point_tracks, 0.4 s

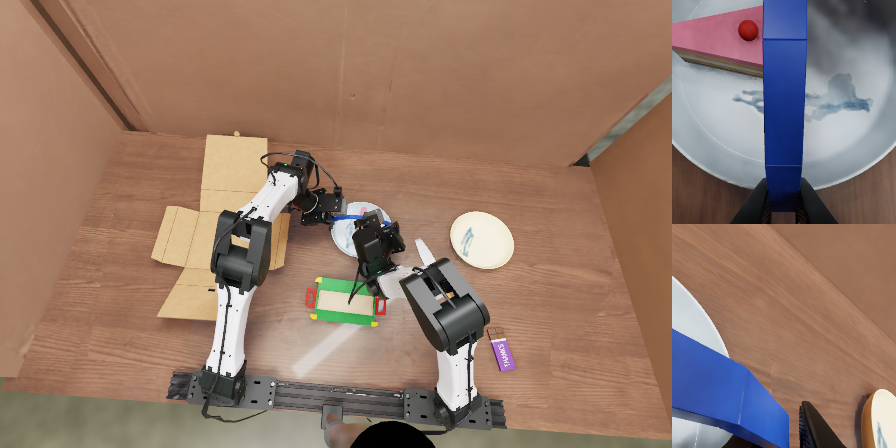R 164 6 968, 45 -59 67, 71 -22 -67, 15. L -14 -10 979, 57 43 70, -13 89 -45, 12. Camera 932, 2 -44 -90
0: (378.3, 253.3, 0.887)
1: (388.7, 227.3, 0.979)
2: (398.7, 224.7, 0.956)
10: (304.5, 200.5, 0.895)
11: (330.3, 225.4, 0.972)
12: (331.7, 215.7, 0.986)

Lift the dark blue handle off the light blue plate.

0: (381.6, 251.4, 0.860)
1: (394.3, 225.5, 0.950)
2: (403.3, 222.7, 0.928)
10: (301.5, 193.5, 0.862)
11: (324.8, 218.1, 0.949)
12: (325.8, 211.8, 0.958)
